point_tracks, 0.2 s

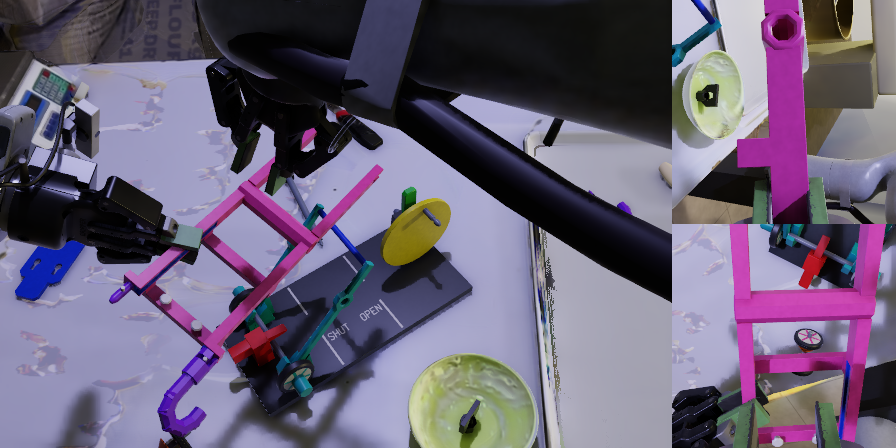R -70 -52 639, -26 60 76, 82 55 -16, 32. L -150 19 688, 95 25 20, 30 -48 -82, 19. Camera 846, -9 -62 -78
0: (287.5, 69.5, 0.548)
1: (239.0, 153.2, 0.643)
2: (283.7, 183.3, 0.635)
10: (65.3, 212.6, 0.664)
11: (189.8, 233.7, 0.672)
12: (185.0, 251.6, 0.704)

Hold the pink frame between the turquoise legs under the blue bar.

0: (281.3, 69.8, 0.553)
1: (235.7, 150.3, 0.650)
2: (278.8, 181.5, 0.641)
10: (87.2, 211.3, 0.646)
11: (214.5, 229.7, 0.658)
12: (212.1, 241.8, 0.673)
